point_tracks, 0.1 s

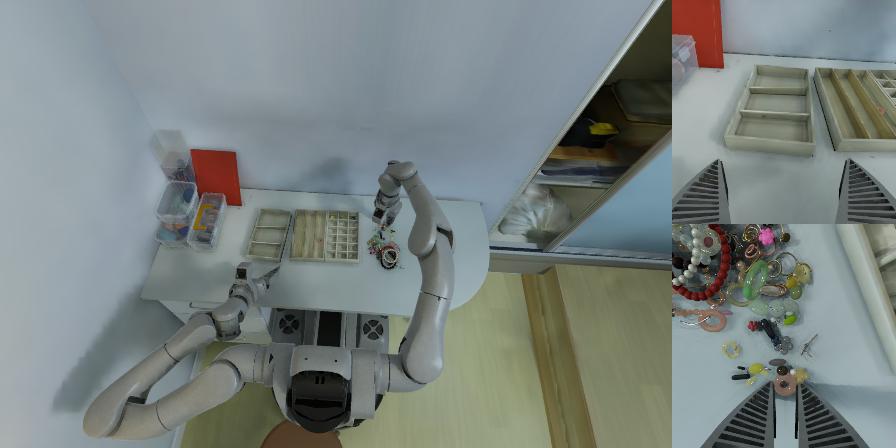R 202 -8 1445, 6 45 89, -86 -43 27, 21. L -270 161 1266, 8 -31 95, 100 2 -8, 119. Camera 1220, 1 -55 -84
0: (386.9, 208.1, 1.338)
1: (389.2, 224.3, 1.440)
2: (380.3, 220.1, 1.451)
10: (251.4, 283.9, 1.152)
11: (280.6, 269.0, 1.260)
12: (243.1, 267.7, 1.271)

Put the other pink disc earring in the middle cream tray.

0: (387.1, 207.4, 1.334)
1: (389.0, 223.5, 1.436)
2: (380.8, 219.6, 1.446)
